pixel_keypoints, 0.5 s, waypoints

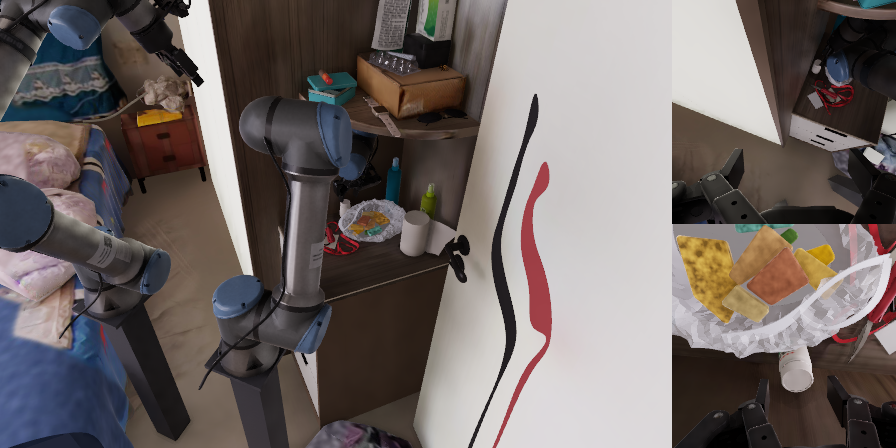R 42 -95 1503, -14 61 78, -86 32 -41, 52. L -356 -356 1078, 36 47 81, 69 45 -57, 88. Camera 957, 0 -78 -62

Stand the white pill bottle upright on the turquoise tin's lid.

R515440527517469524502477527 L324227500367293502348278498
